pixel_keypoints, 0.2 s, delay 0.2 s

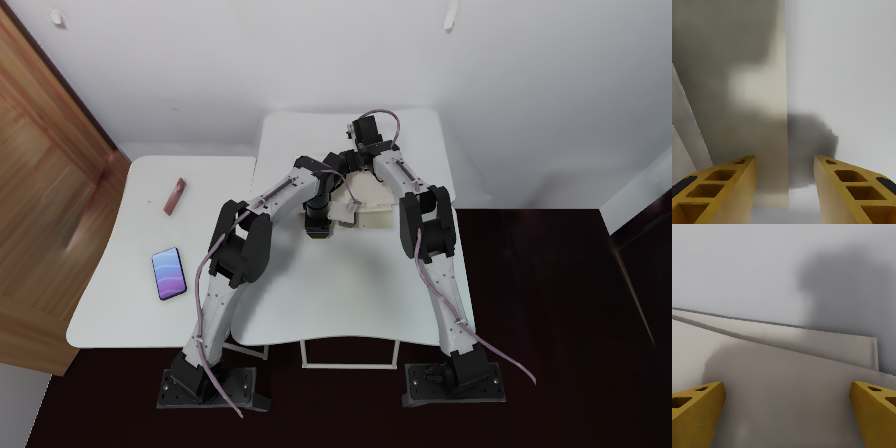R 69 -193 1100, -14 -12 98, 96 -25 11, 82. L -45 7 1007, 1 49 87, -1 87 -49, 36. Camera 893, -2 -49 -87

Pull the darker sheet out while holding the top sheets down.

R532407509509416509538405508 L482473510484513517483504499
